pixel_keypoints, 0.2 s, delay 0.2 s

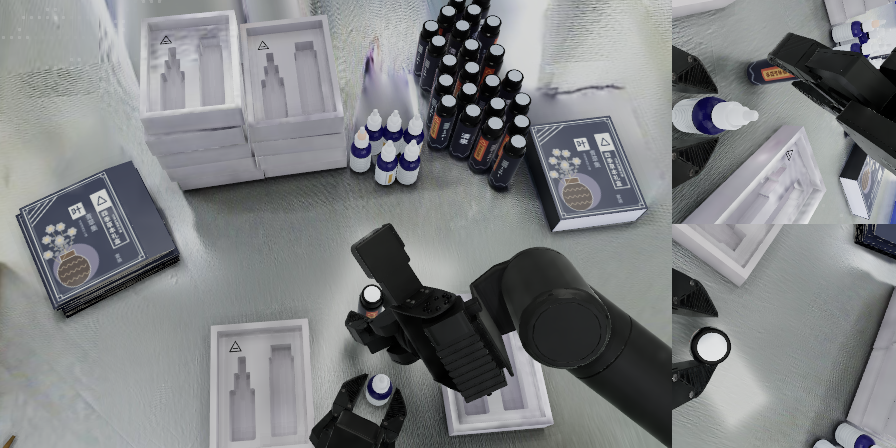R 50 112 797, -30 1 95, 80 -54 26, 41. L 55 222 786, 36 -43 83, 90 38 -19, 41. Camera 842, 0 -43 -90

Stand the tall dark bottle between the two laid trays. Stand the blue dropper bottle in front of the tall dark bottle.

R587648463525649467566604470 L503867469560785472512750474
